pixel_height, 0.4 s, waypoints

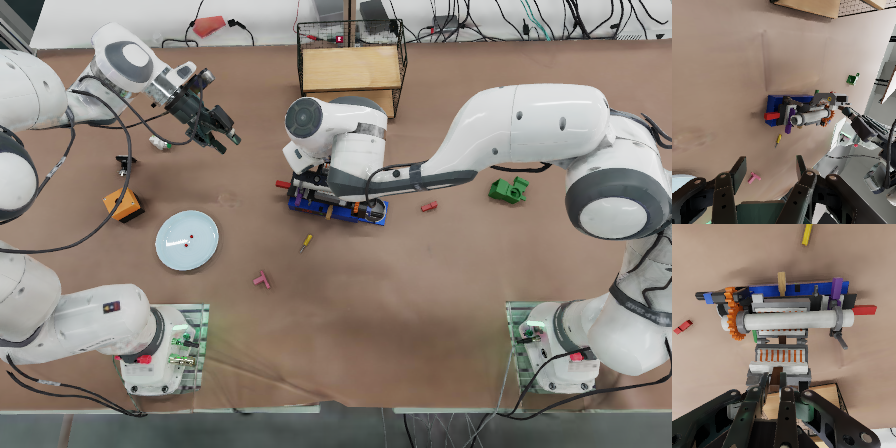R -13 852 485, 13 94 31, -96 4 26, 15. L -294 835 512, 61 70 -38, 76 -65 2, 60. Camera 1055, -2 94 33, 100 2 0

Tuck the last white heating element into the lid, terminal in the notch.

R337158201509499499485 L230146219500500500499
